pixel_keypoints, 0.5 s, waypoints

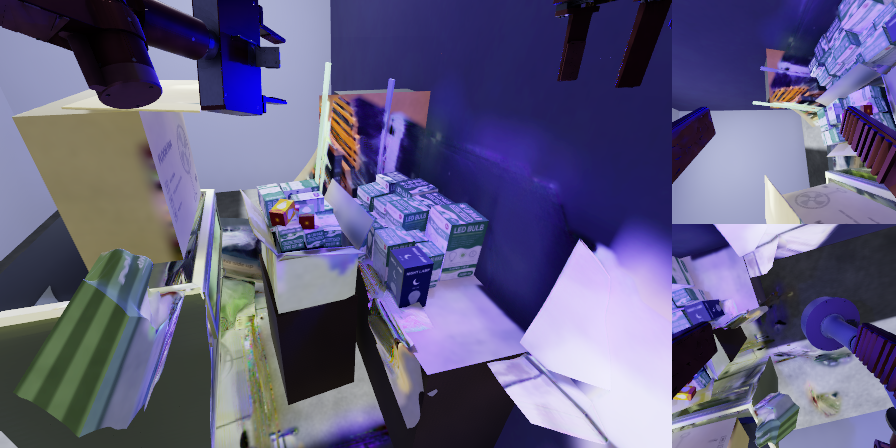R 300 -176 368, 8 89 46, -3 46 -89, 92. L -103 -266 557, 41 -20 89, -1 97 23, 92. Base. Camera 781, 0 -86 -51

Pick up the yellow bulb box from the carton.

R794106500 L393245500 B519496500
